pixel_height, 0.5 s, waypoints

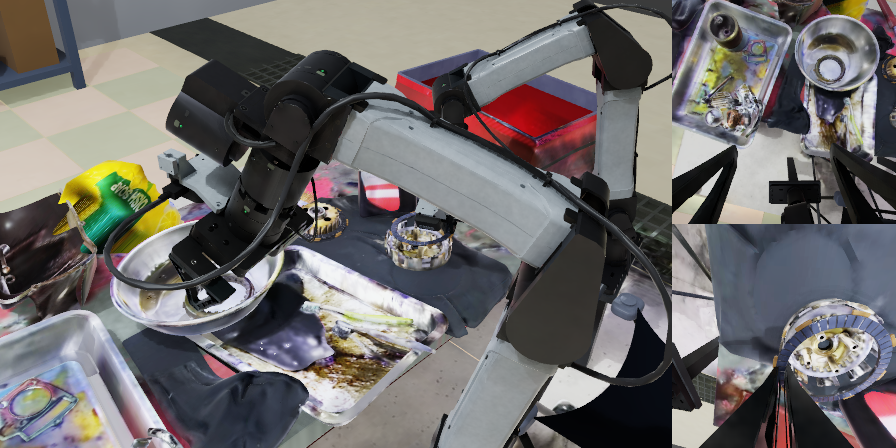R 201 667 950, 9 100 -4, -90 9 42, 8. L -111 431 534, -38 89 24, 54 0 84, 98. Camera 741, 0 57 82, 100 0 0

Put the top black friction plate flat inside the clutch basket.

R445236053500500496492 L230272309
